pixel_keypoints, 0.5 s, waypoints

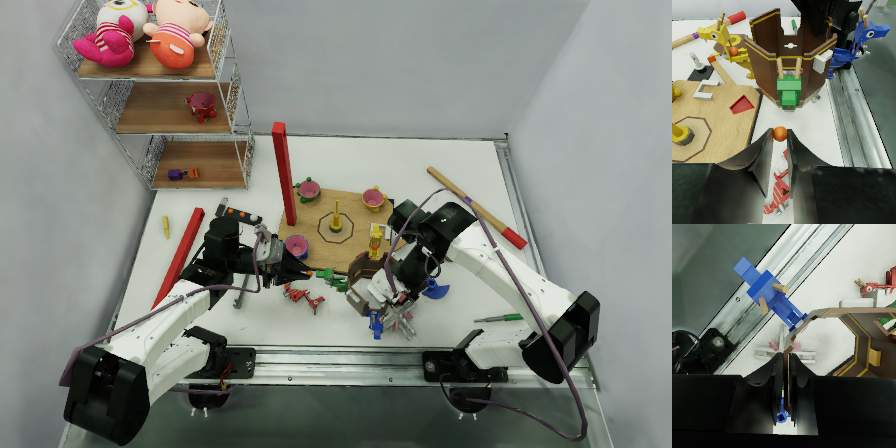R 121 168 796, -50 76 42, -67 -64 37, 4. L -70 108 829, 99 10 11, -3 87 -50, 15. Camera 953, 3 -51 -86

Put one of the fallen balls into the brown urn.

R588557500559620502553612499 L416569502469583505470571496
